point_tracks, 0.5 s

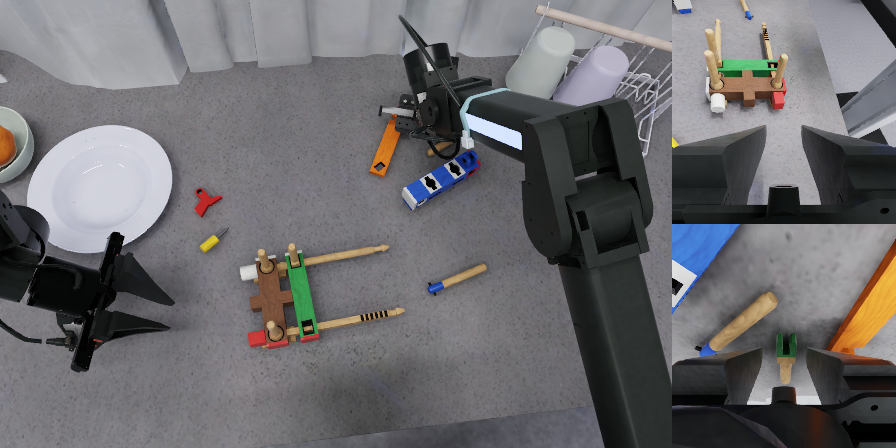R 162 -177 878, 10 -13 99, -98 -18 8, 41. L -214 110 623, 76 36 54, 1 82 -57, 32. Camera 756, 1 -38 -92
0: (435.8, 116.6, 0.760)
1: (446.9, 124.6, 0.876)
2: (412.1, 118.9, 0.880)
10: (59.6, 285.0, 0.559)
11: (158.6, 333.7, 0.608)
12: (166.4, 294.7, 0.638)

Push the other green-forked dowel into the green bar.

0: (434.5, 118.8, 0.766)
1: (445.3, 126.8, 0.882)
2: (410.4, 121.1, 0.886)
10: (59.5, 285.0, 0.558)
11: (158.4, 334.2, 0.608)
12: (166.4, 294.2, 0.638)
